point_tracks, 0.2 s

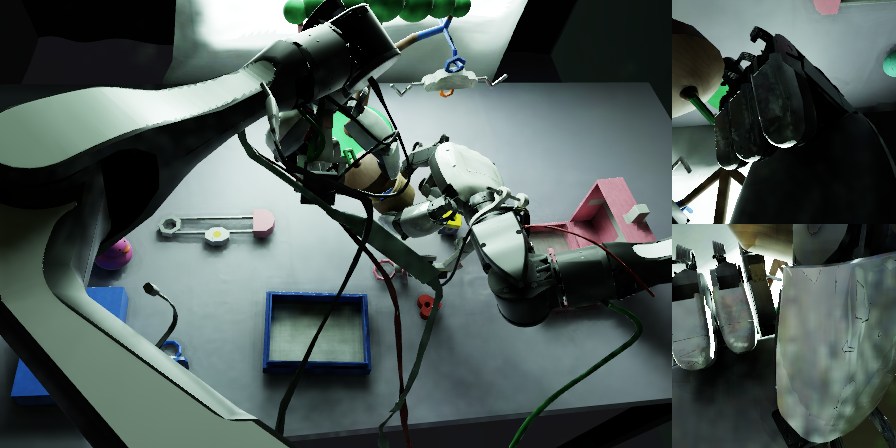R 82 -36 781, -76 8 64, -30 84 -45, 54, tips 13 111 79, 13 31 85, 21 74 13, 40 72 5, 56 71 -7. L 34 -66 742, 68 30 68, -70 -2 71, 69, tips 22 -116 81, 25 -22 84, 20 -73 15, 36 -72 4, 53 -71 -8. Camera 702, 11 -55 -83
0: (477.6, 187.2, 0.703)
1: (403.1, 175.9, 0.797)
2: (389.4, 220.3, 0.764)
3: (0.013, 0.111, 0.079)
4: (0.013, 0.031, 0.085)
5: (0.021, 0.074, 0.013)
6: (0.040, 0.072, 0.005)
7: (0.056, 0.071, -0.007)
10: (294.9, 135.6, 0.661)
11: (337.7, 174.2, 0.774)
12: (388.6, 171.3, 0.710)
13: (0.022, -0.116, 0.081)
14: (0.025, -0.022, 0.084)
15: (0.020, -0.073, 0.015)
16: (0.036, -0.072, 0.004)
17: (0.053, -0.071, -0.008)

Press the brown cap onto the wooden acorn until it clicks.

0: (477.6, 187.2, 0.703)
1: (398.9, 189.5, 0.787)
2: (393.8, 206.0, 0.774)
10: (305.3, 145.9, 0.672)
11: (358.0, 181.9, 0.769)
12: (383.3, 180.7, 0.737)
13: (0.022, -0.117, 0.081)
